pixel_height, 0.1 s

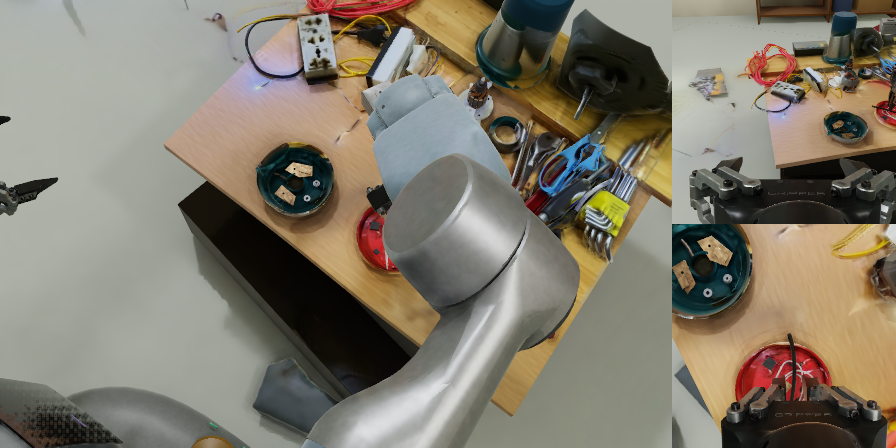R 87 1064 418, 0 100 -1, 89 0 45, 19. L -364 865 430, 61 58 53, 65 2 -76, 104. Camera 1098, 0 93 36, 100 0 0

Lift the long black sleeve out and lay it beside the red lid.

R396218028501500500499
